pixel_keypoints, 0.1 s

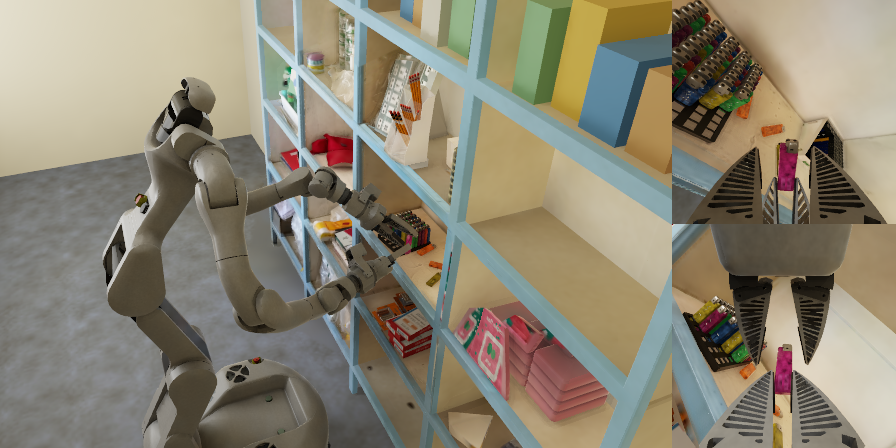R 221 81 1950, 70 -39 60, 46 -38 -80, 22. L 232 45 1975, 82 53 22, 47 -39 -79, 66. Base. Camera 1269, 0 -83 -56

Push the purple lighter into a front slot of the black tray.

R544561500566540498571535502 L541491500577515502563527498 B500500500
